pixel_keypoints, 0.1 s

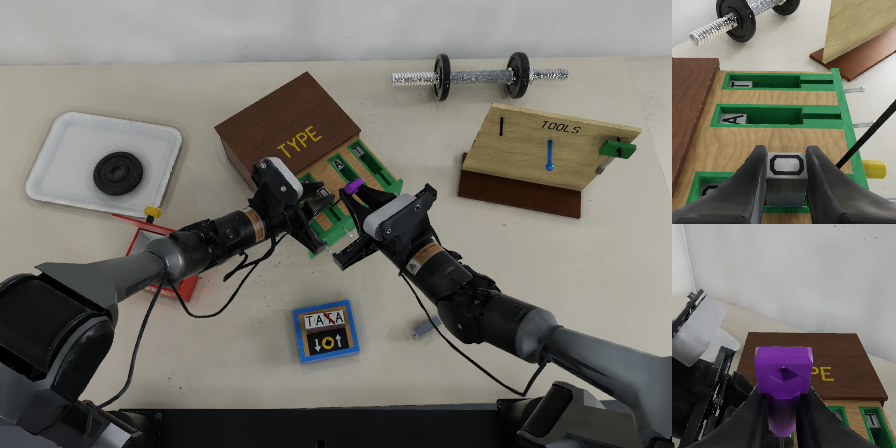R 24 -42 692, -61 -63 48, 78 -57 25, 16. L -24 -47 806, 70 -35 62, 62 73 -29, 22. Camera 865, 1 -38 -92

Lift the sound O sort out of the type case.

R578540505514464513525452507 L425488479493456475480435472
